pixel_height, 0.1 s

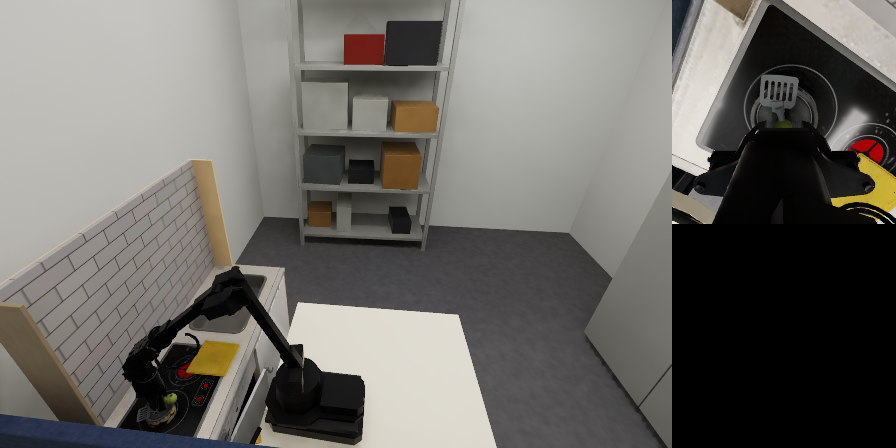R -416 751 462, 2 100 0, -43 1 90, 33. Camera 806, 0 50 87, 100 0 0

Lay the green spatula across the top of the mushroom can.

R157393089500500501503
